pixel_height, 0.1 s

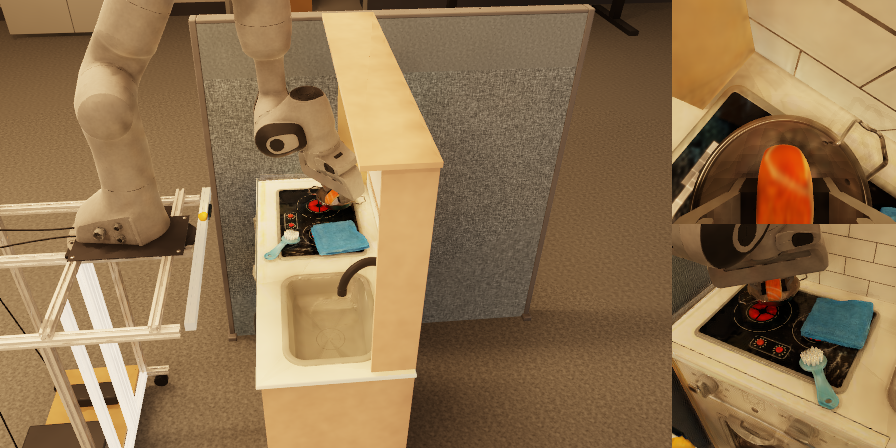R 4 812 1209, 23 97 7, 63 -10 -77, 29. Camera 843, 0 60 80, 100 0 0

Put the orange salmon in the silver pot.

R336195035500500500514
